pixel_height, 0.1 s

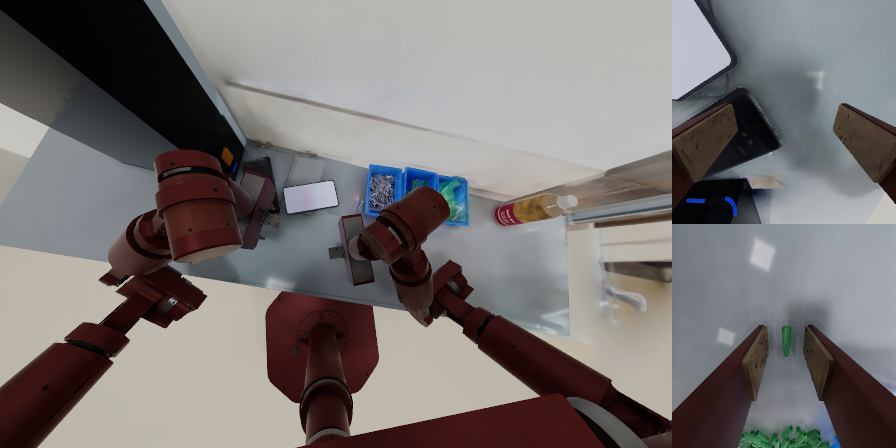R 79 519 19, -1 100 0, -17 0 98, 26. L -138 485 91, 0 100 0, -28 0 -96, 74. Base. Head -8 80. Camera 531, 9 98 18, 100 -9 0

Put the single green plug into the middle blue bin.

R347251012500500500493 B500500500
